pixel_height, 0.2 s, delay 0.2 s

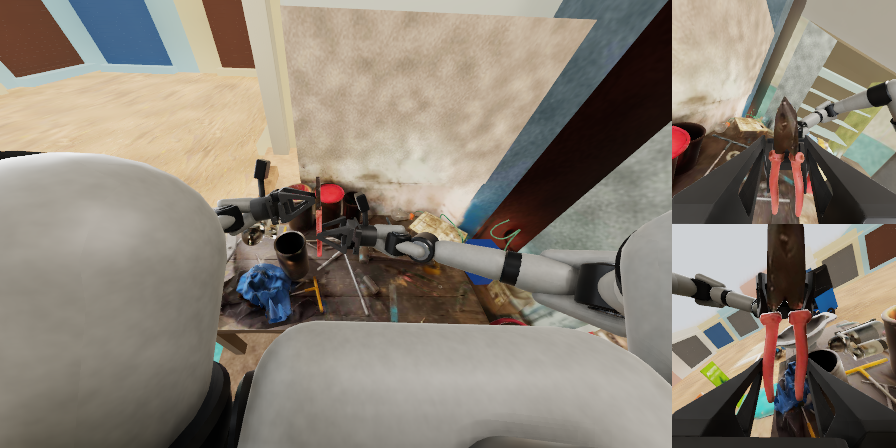R -24 384 333, -100 -8 0, -4 46 89, 52. L -51 309 373, 98 -16 15, 6 -45 -89, 46. Base. Camera 614, 2 73 69, 100 -3 0

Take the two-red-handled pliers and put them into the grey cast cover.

R322232230500500500459 L315197309501500500498
